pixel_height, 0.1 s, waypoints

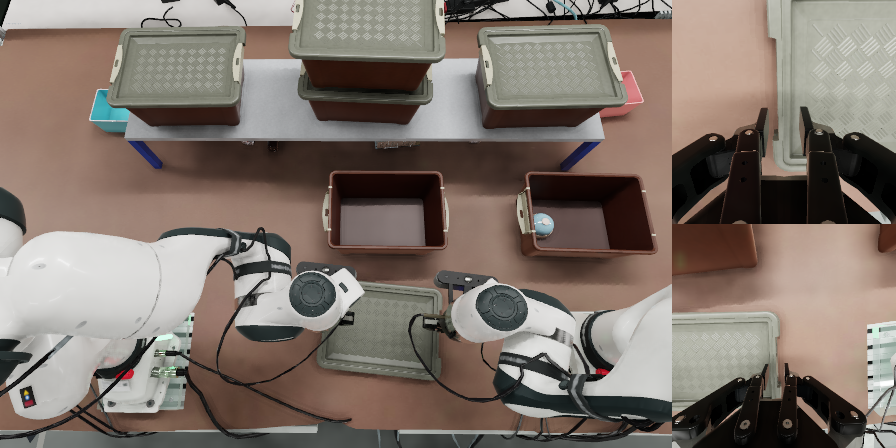R 229 959 72, 0 100 0, 99 0 -12, 28. L -50 955 91, 0 100 -2, 99 -1 -11, 28. Camera 1036, -2 95 32, 100 3 0

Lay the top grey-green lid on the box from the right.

R442331077500500500501 L326318079501502501499
